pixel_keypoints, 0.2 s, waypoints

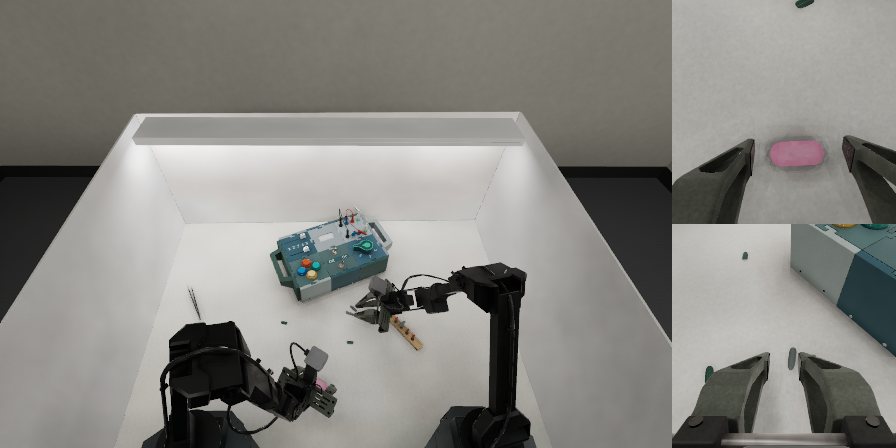R 68 256 1016, -77 29 57, 22 -71 66, 23. L -45 406 887, 29 17 94, 87 37 -34, 60. Camera 975, 1 -67 -74

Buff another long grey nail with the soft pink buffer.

R558619500522640497524617503 L465755506495746507471724504
